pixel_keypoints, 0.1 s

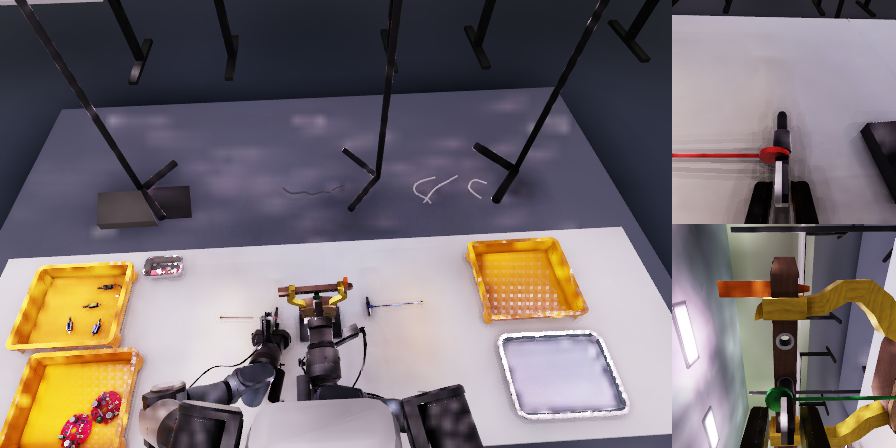R -47 227 1094, -9 -82 57, 0 57 82, 17. L -207 345 1341, 5 -43 90, 100 0 -5, 8. Camera 1317, -1 -57 -82

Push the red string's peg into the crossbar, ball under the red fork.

R494699490490630496490636490 L429690476438652479433652479
